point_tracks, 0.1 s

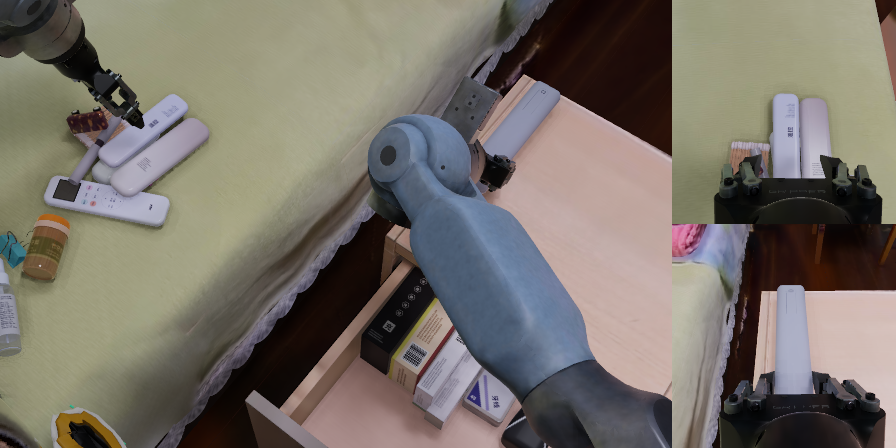R 199 -85 1078, 40 -9 91, 79 53 -30, 40. L -276 -148 1101, 19 33 92, 73 58 -36, 65. Camera 958, 0 -50 -87
0: (467.4, 159.0, 0.969)
1: (472.0, 145.6, 1.087)
2: (512.3, 169.5, 1.069)
10: (80.9, 63.4, 0.990)
11: (145.1, 127.9, 1.086)
12: (103.4, 92.9, 1.116)

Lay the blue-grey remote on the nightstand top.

0: (470.3, 161.6, 0.974)
1: (488.4, 155.8, 1.086)
2: (501.6, 163.7, 1.080)
10: (77.5, 63.5, 0.990)
11: (141.5, 127.9, 1.086)
12: (99.8, 92.6, 1.116)
